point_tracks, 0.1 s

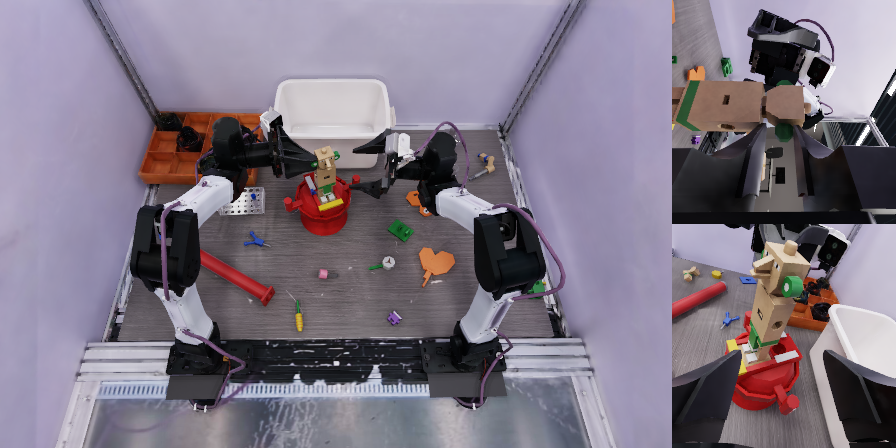R 49 -134 909, -100 -9 1, 9 -98 19, 86. L -58 -144 868, 99 -14 9, 1 -52 -85, 27. Camera 968, 0 -49 -87
0: (406.2, 172.7, 0.908)
1: (354.5, 189.2, 0.899)
2: (358.1, 147.4, 0.919)
10: (258.2, 167.4, 0.857)
11: (310.3, 154.0, 0.848)
12: (311.3, 167.7, 0.889)

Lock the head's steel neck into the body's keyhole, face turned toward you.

0: (406.1, 172.7, 0.908)
1: (354.5, 189.2, 0.899)
2: (358.1, 147.4, 0.919)
10: (248.2, 169.3, 0.852)
11: (300.5, 155.4, 0.840)
12: (302.1, 170.6, 0.885)
